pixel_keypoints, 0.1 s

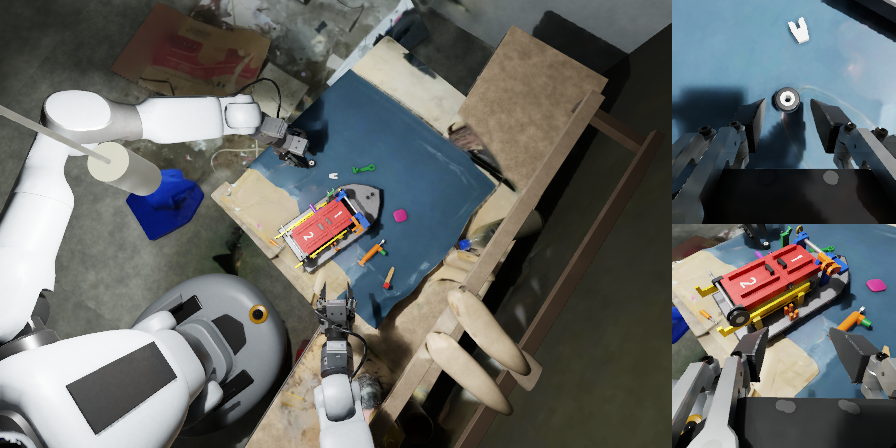R 1 165 937, -1 -69 73, 100 -1 0, 59. L -90 -205 1120, 52 27 81, -36 93 -9, 45. Camera 1087, 0 -13 -99

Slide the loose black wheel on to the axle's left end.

R501650500485591500517590500 L450381504469422503477391504
